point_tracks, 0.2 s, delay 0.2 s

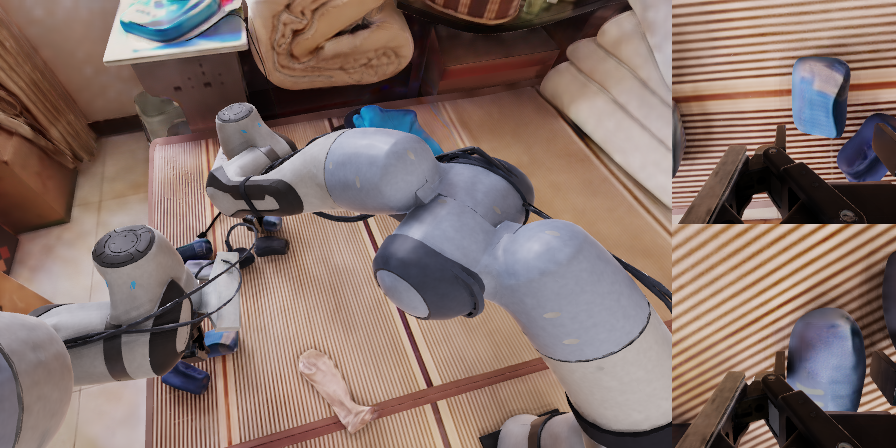R -182 -9 939, 1 57 82, -27 79 -55, 67. L -259 215 709, -3 56 83, 19 82 -54, 69. Camera 794, 0 -56 -83
0: (257.6, 190.9, 0.841)
1: (272.4, 207.8, 0.963)
2: (259.8, 234.1, 0.915)
10: (184.6, 311.7, 0.610)
11: (204.1, 356.1, 0.685)
12: (204.5, 311.8, 0.733)

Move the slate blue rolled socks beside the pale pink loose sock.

0: (258.0, 192.0, 0.848)
1: (272.1, 208.0, 0.971)
2: (260.4, 234.5, 0.924)
10: (187.8, 310.7, 0.610)
11: (208.2, 356.4, 0.684)
12: (208.6, 312.1, 0.734)
